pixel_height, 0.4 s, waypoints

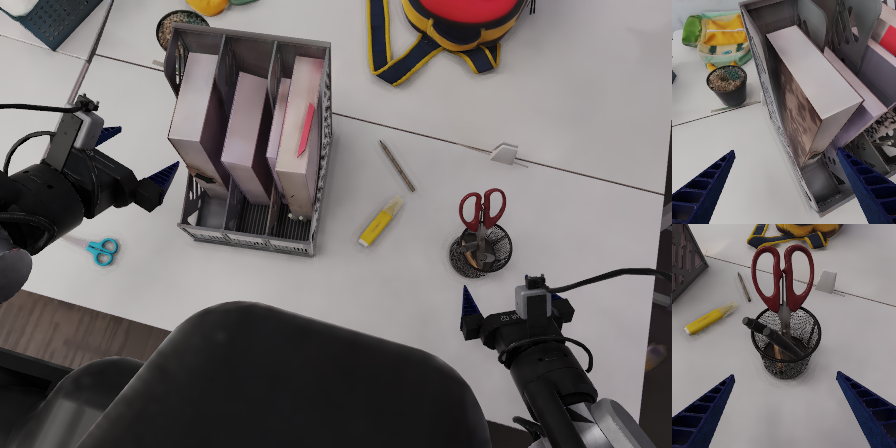R 267 818 101, -14 59 80, 99 0 17, 103. L -280 676 285, 41 59 70, 85 2 -52, 103. Camera 929, 0 97 24, 100 0 0

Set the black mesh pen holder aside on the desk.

R484257073500500500500
